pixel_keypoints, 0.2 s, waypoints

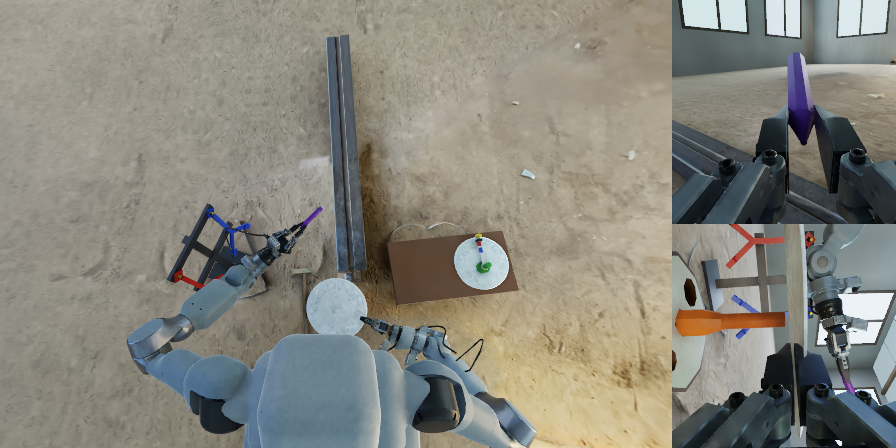R 82 341 1243, -93 -36 13, 1 -36 -93, 3. L -116 4 1224, 76 -65 6, 64 72 -29, 16. Camera 1516, -1 -36 -93

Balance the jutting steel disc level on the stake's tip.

R553658503522639499522638507 L442534500470505502466498498
